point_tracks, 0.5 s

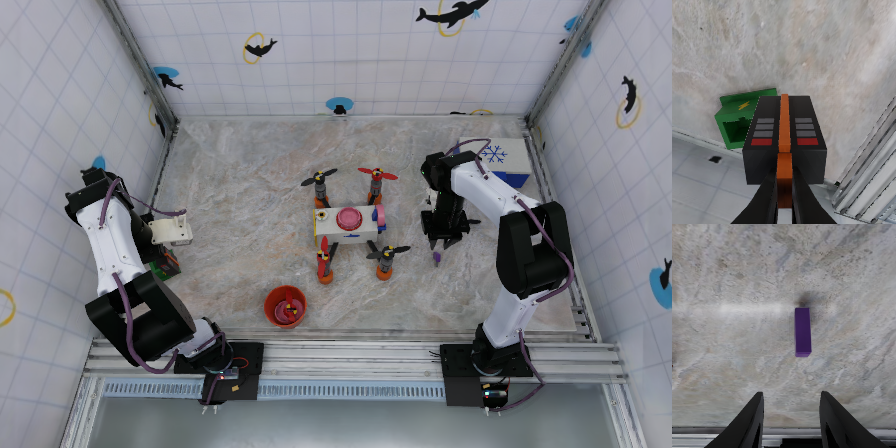R 250 51 958, 3 67 74, 100 -2 -2, 29. L -400 66 875, -1 43 90, 34 85 -40, 7. Camera 950, -2 -49 -87
0: (447.5, 210.7, 0.869)
1: (428.3, 245.0, 0.958)
2: (448.5, 244.6, 0.957)
10: (132.5, 231.4, 0.767)
11: (158.0, 259.0, 0.870)
12: (156.1, 248.4, 0.881)

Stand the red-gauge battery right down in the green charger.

0: (447.5, 210.8, 0.869)
1: (428.1, 245.1, 0.958)
2: (448.8, 244.7, 0.957)
10: (109.2, 218.4, 0.770)
11: (135.8, 242.3, 0.879)
12: (132.8, 234.9, 0.885)
